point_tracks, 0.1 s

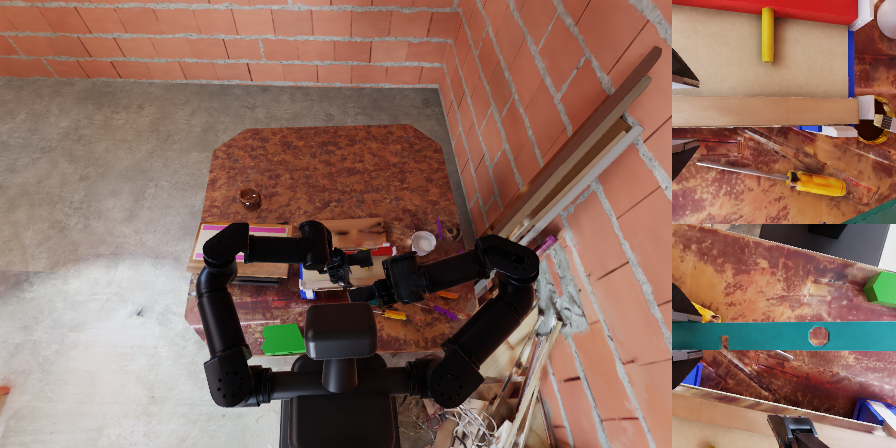R 144 251 1182, -10 42 90, -27 -89 38, 21. L 43 195 1265, 34 44 83, 7 87 -49, 39. Camera 1328, -1 -50 -87
0: (387.9, 290.9, 1.073)
1: (381.5, 305.8, 1.174)
2: (377.7, 294.0, 1.189)
10: (336.5, 267.9, 1.165)
11: (348.8, 287.3, 1.250)
12: (347.4, 271.5, 1.279)

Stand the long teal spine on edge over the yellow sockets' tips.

0: (387.0, 290.3, 1.068)
1: (379.5, 301.8, 1.174)
2: (377.6, 295.9, 1.181)
10: (336.5, 267.9, 1.165)
11: (348.8, 287.4, 1.250)
12: (347.4, 271.3, 1.279)
